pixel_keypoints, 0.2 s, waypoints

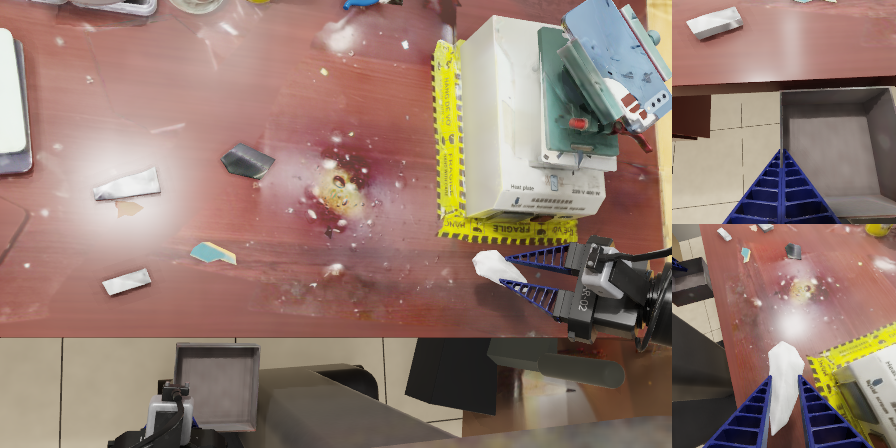R 215 58 679, -84 -16 52, 33 -91 24, 27. L -200 210 675, -19 -52 84, 96 9 27, 2. Camera 710, 28 -14 -95

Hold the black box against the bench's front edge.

R779603500669590502676549498 L332870508345751506331751508
